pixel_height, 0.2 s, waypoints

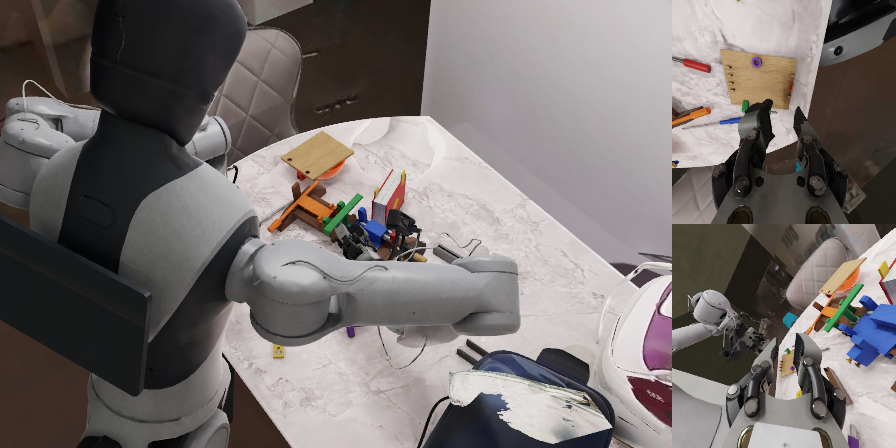R 15 1210 1146, -50 -5 86, 53 77 35, 22. L -252 1279 1170, 3 98 -19, -79 -9 -61, 26. Camera 1398, 0 72 69, 100 0 0

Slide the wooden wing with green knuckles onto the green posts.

R344230187500500500501 L211261086512513507499
